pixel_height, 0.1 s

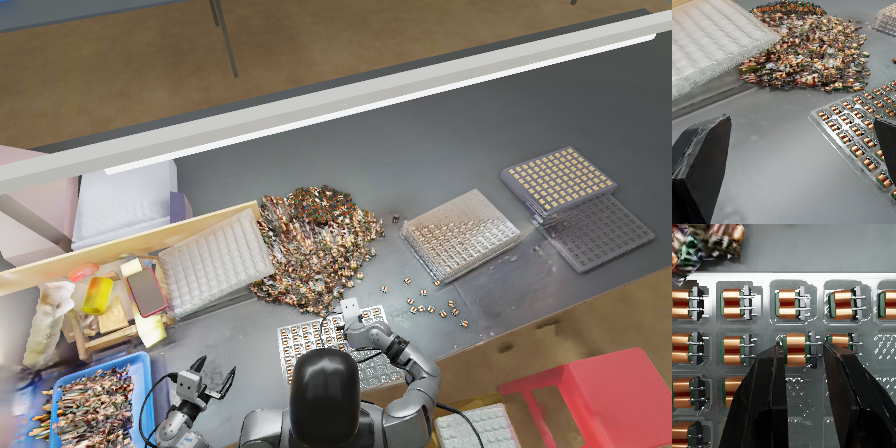R 36 1104 396, -11 87 48, 97 -1 24, 20. L -298 952 243, 34 25 91, 94 -9 -33, 80. Camera 1133, -1 82 57, 100 1 0

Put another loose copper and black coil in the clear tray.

R350326030501499501480 L218365182
